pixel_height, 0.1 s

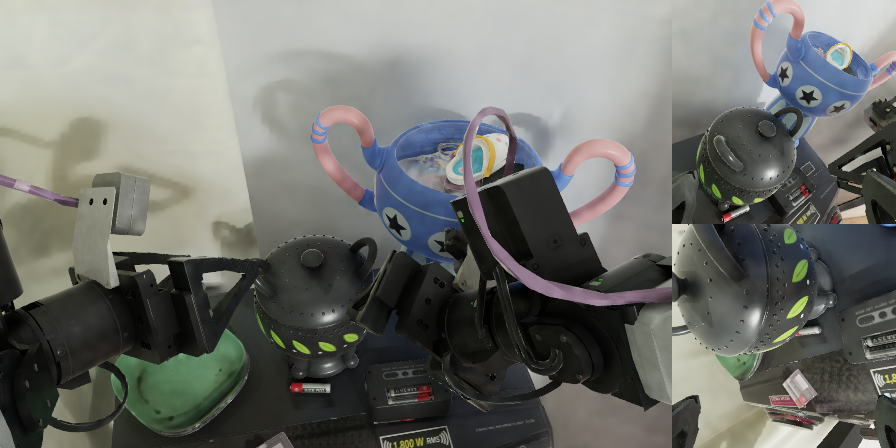R 39 493 308, -54 74 39, 73 65 -22, 89. L -116 405 320, 65 32 69, 74 -48 -47, 84. Camera 652, -2 74 67, 100 3 0

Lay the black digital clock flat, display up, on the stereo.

R405344134525492459501 L208270247500500500501
